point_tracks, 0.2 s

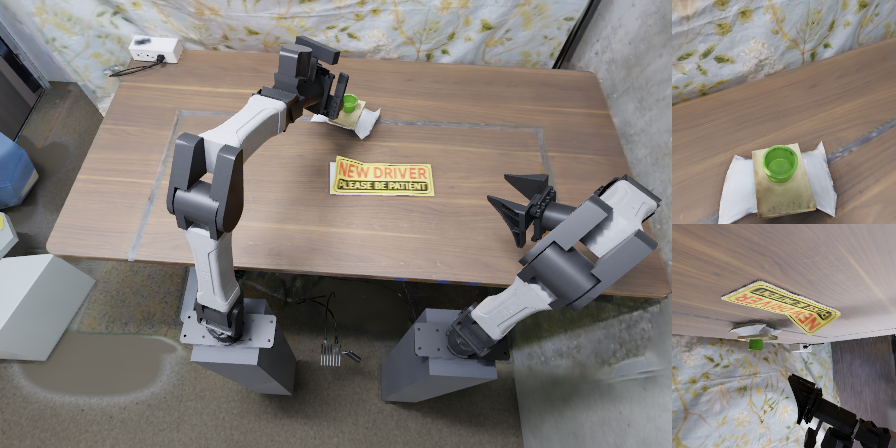R 337 -73 784, -69 -28 67, -65 64 -41, 69. L -20 -297 933, 47 -44 77, 85 47 -25, 72. Camera 850, 1 -47 -88
0: (566.0, 202.4, 0.704)
1: (512.1, 175.2, 0.803)
2: (491.0, 201.7, 0.766)
10: (301.2, 111.8, 0.841)
11: (344.0, 108.6, 0.922)
12: (311.8, 93.8, 0.944)

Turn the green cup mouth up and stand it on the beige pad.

done
